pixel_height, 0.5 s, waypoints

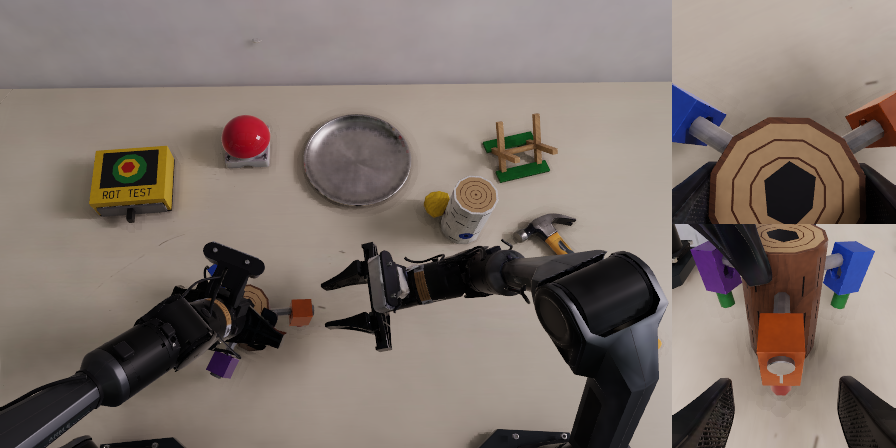R -9 790 237, -92 37 -10, -11 1 99, 55. L -137 764 221, 16 91 37, 91 1 -41, 70. Camera 876, 0 90 43, 100 0 0

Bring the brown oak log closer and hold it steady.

R330303085501501500499 L249308111502500497526
